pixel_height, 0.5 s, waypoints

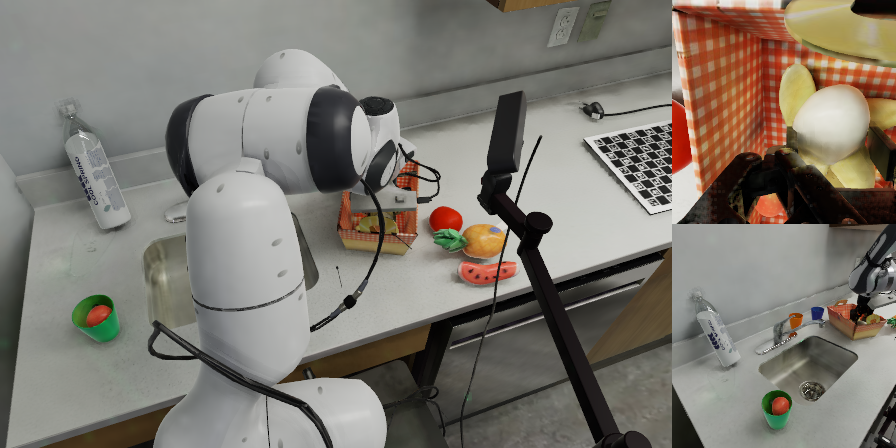R 107 826 786, 11 99 12, -99 11 7, 54. Camera 881, 0 73 68, 100 0 0

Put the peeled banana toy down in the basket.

R382217052501498502515
